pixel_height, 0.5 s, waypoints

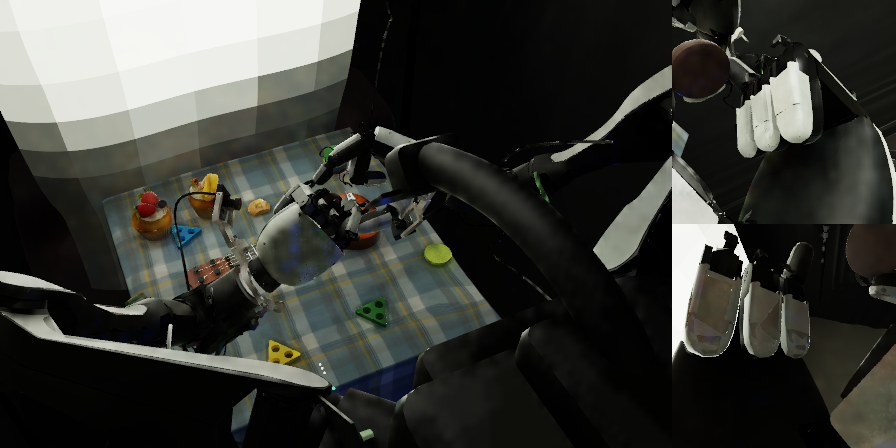R 10 680 690, -68 -9 -73, 66 38 -65, 69, tips 39 122 72, 43 29 87, 26 79 3, 39 82 -12, 57 74 -22. L -6 669 657, 51 41 75, 68 -73 -6, 43, tips 23 -106 82, 23 -42 88, 19 -76 14, 35 -75 4, 52 -75 -7. Camera 857, 0 73 69, 100 0 0

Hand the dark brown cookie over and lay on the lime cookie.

R332208187499500501490t500497500i500503500 L332211188500500500494t500499500i500500500
